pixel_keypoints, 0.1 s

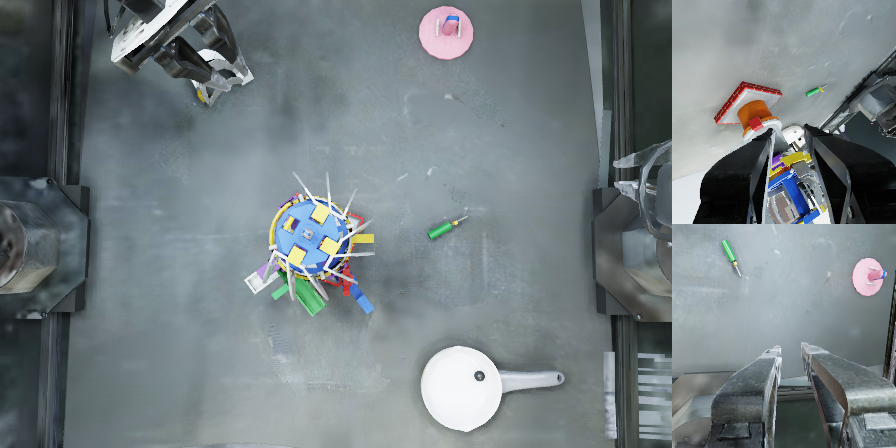R 296 -50 478, -41 -13 90, -9 -98 -19, 14. L -122 -177 554, 57 36 74, 80 -44 -40, 20. Camera 721, 0 -6 -100

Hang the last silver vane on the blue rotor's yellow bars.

R897435500788448499789404501 L293169524396246523373288516
